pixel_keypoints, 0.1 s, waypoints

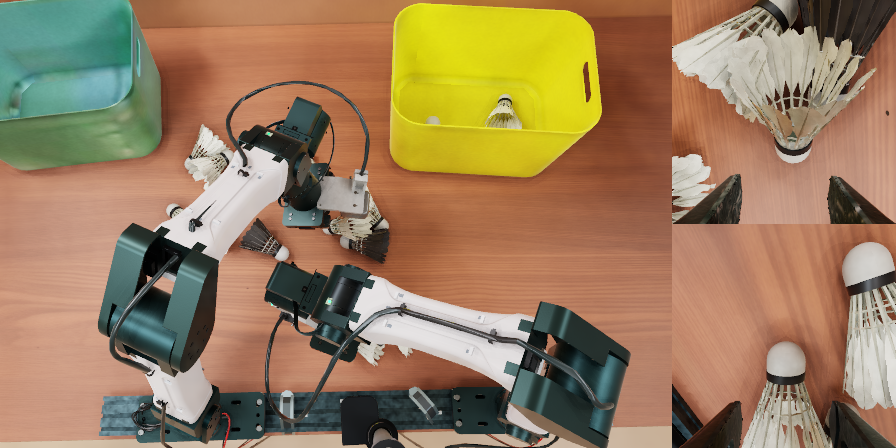R 10 165 826, 0 31 95, 35 -89 29, 40. L -20 -19 881, 31 31 90, -10 95 -29, 39. Camera 908, -1 -32 -95

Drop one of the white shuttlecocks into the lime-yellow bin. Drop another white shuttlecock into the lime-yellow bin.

R506648572502685564513641560 L458466588490524567494483566
